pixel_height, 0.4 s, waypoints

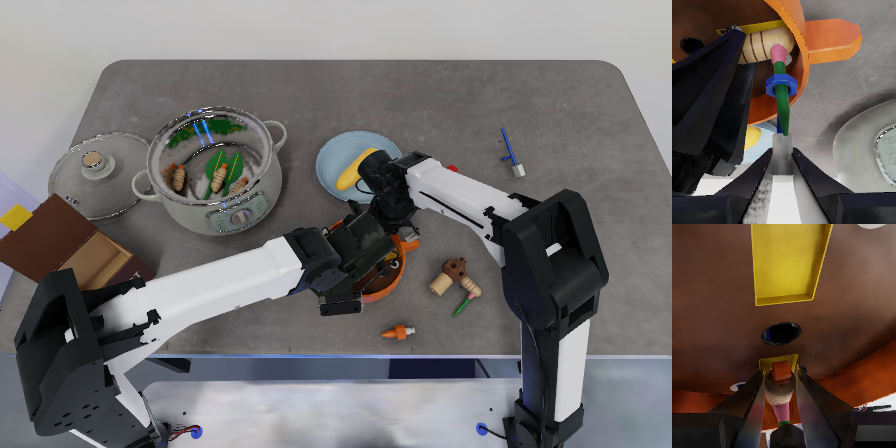R 11 691 293, -53 79 -31, 28 -18 -94, 18. L -19 619 306, -6 77 64, -100 0 -9, 12. Camera 739, 0 88 47, 100 0 0

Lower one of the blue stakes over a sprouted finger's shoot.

R343261048500500500513 L326238119500499500532
